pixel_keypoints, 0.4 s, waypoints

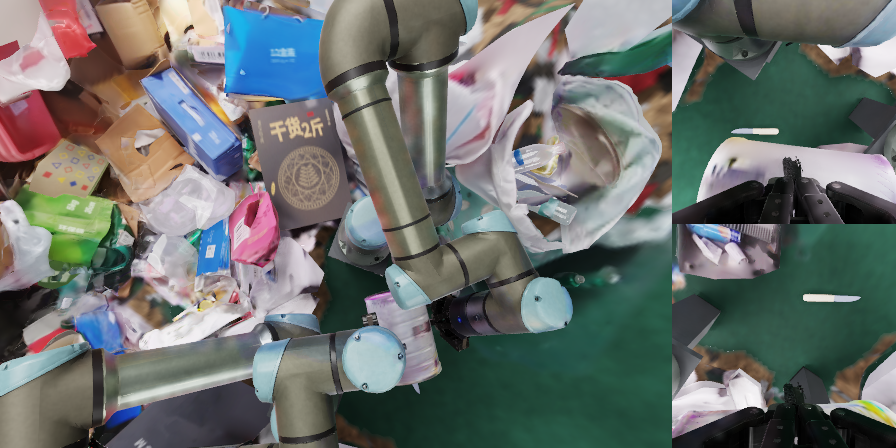R 213 217 813, -31 34 89, 29 92 -25, 1. L 83 243 736, 12 26 96, -22 -93 28, 0. Camera 1308, 0 -22 -98

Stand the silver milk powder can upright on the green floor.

R633640523599642519601651522 L550696526548677523550692525
